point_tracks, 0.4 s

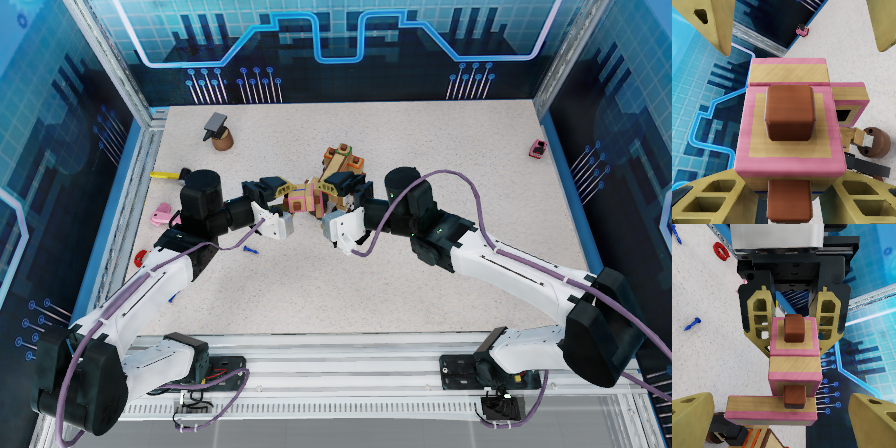R -21 -32 797, -88 -16 45, -8 -88 -46, 75. L -87 -55 832, 83 -32 46, 7 87 48, 31. Camera 933, -2 -49 -87
0: (384.2, 216.3, 0.744)
1: (327.1, 229.1, 0.819)
2: (322.6, 183.5, 0.775)
10: (234.3, 214.6, 0.777)
11: (293.2, 207.6, 0.844)
12: (290.1, 184.1, 0.820)

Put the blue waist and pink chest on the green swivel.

0: (371.2, 211.4, 0.751)
1: (315.4, 223.6, 0.826)
2: (310.7, 178.2, 0.780)
10: (234.2, 214.4, 0.776)
11: (292.9, 204.4, 0.840)
12: (290.6, 186.9, 0.822)
